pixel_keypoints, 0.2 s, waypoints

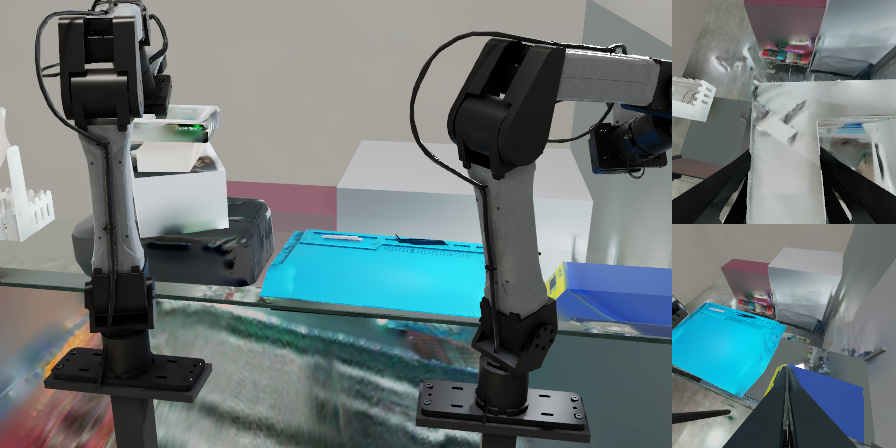R 395 -94 1135, -14 18 97, 99 -5 15, 0. L -336 -184 1357, -2 51 86, 100 3 1, 49. Camera 580, 0 -93 -36

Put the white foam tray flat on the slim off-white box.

R805372500756407500768406500 L300284498331352498300352499
